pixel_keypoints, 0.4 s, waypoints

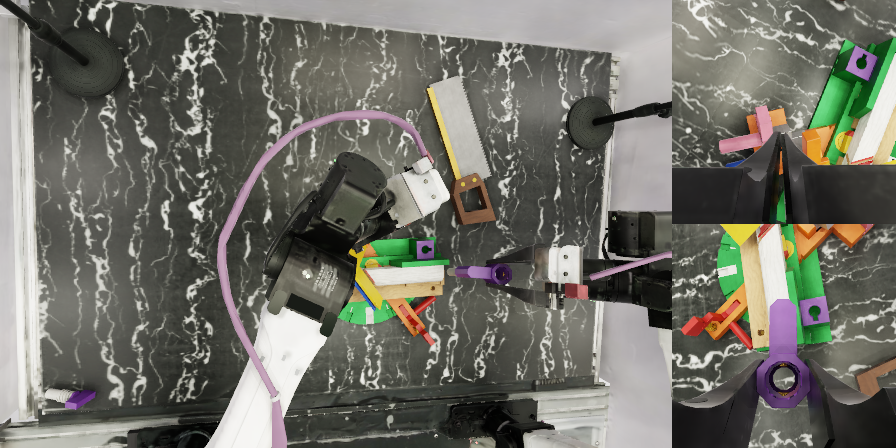R 252 79 607, -90 -2 43, 8 -99 13, 32. L 63 -21 590, 60 -25 76, 44 90 -5, 0. Camera 723, 18 6 -98

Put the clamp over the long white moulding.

R726555535642559523642541509 L492508508542488508536470508
